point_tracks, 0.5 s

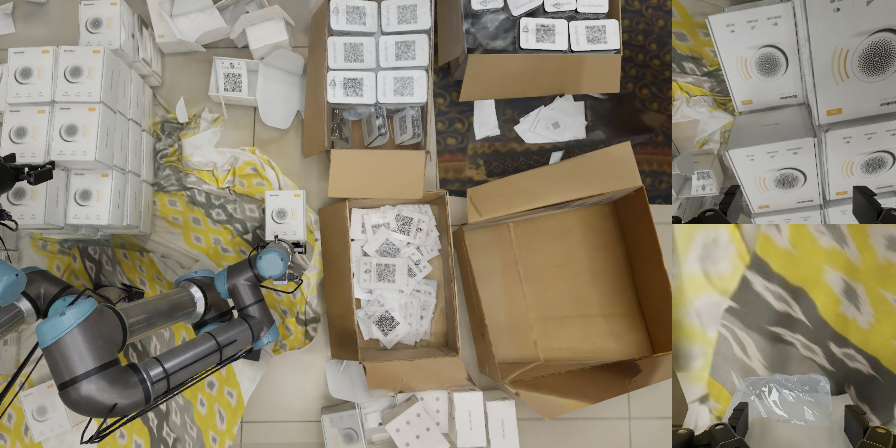R -158 64 1469, -1 -11 99, -100 1 -1, 78. L -704 -147 1109, 8 -39 92, -98 -19 0, 88. Camera 1529, 0 -10 -100
0: (280.6, 251.3, 1.349)
1: (300.6, 244.6, 1.469)
2: (268.9, 244.9, 1.468)
10: (-3.3, 176.4, 0.999)
11: (11.8, 156.7, 1.109)
12: (57.0, 165.3, 1.109)

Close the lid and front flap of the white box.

0: (281.4, 250.8, 1.370)
1: (301.2, 243.2, 1.489)
2: (269.7, 243.6, 1.489)
